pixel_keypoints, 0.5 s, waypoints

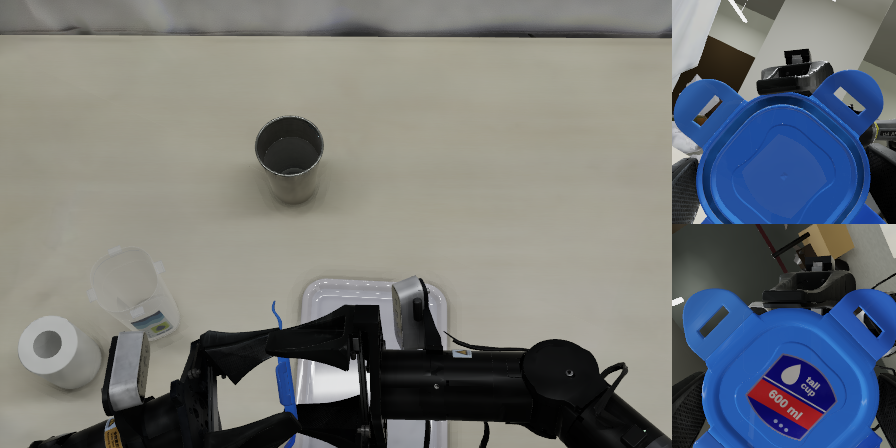R -38 134 648, -99 0 12, 7 80 60, 88. L -51 134 648, 90 -41 -14, 15 59 -79, 87. Camera 994, 0 -37 -93

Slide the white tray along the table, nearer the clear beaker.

R597739500451685514461779488 L319813500447819492434661507
